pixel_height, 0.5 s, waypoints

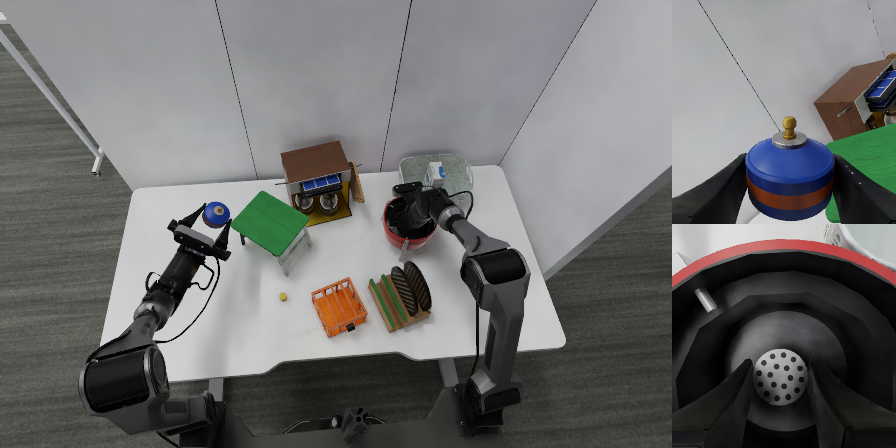R 203 970 575, -9 95 30, 97 1 26, 37. L -275 783 482, 32 9 94, 81 49 -32, 58. Camera 1035, 0 86 51, 100 0 0

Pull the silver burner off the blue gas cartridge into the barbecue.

R407224066500501500463 L215217250499500499460
